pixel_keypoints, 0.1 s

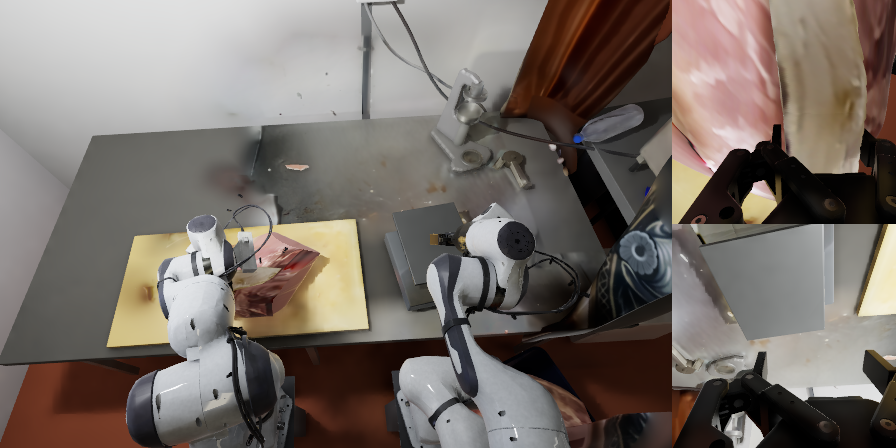R 320 40 965, -1 3 100, -100 2 -1, 88. L -348 198 1147, -4 59 81, 28 78 -55, 65. Camera 1253, -3 -51 -86

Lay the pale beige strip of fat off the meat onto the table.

L386564500395600510394582490
